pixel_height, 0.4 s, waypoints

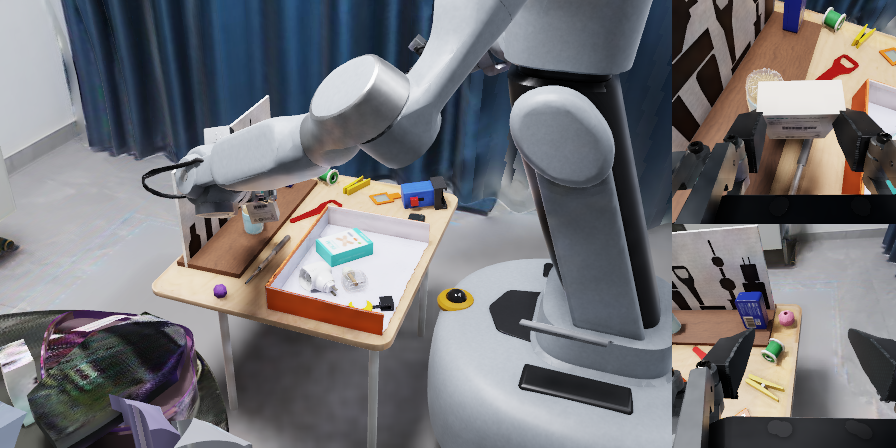R 100 545 1476, -87 46 18, 26 10 96, 73. L -152 639 1156, 14 57 81, 99 -16 -5, 48. Camera 756, -1 51 86, 100 1 0

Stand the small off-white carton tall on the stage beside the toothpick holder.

R384091211500500500501 L243205103491521514493
